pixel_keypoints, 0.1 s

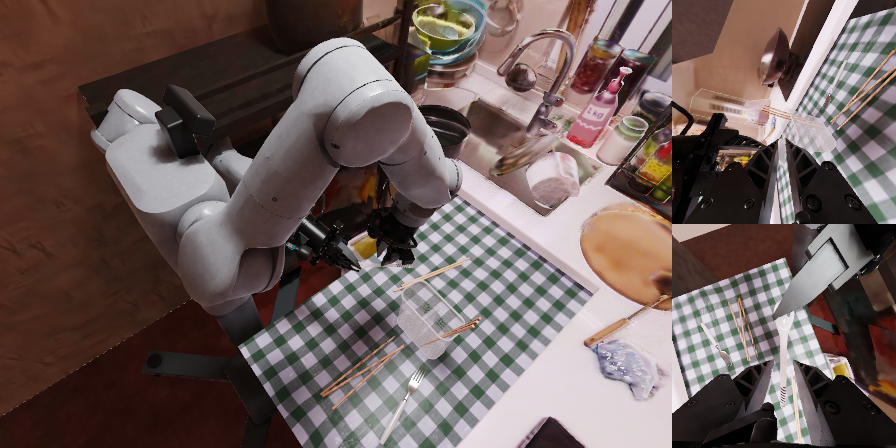R 104 80 844, -27 65 71, -29 -76 58, 23. L 49 95 835, 81 58 -6, -41 65 64, 8. Camera 966, 0 -61 -79

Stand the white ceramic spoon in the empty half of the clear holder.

R565500434553567443542541447 L479517500520566497523559503
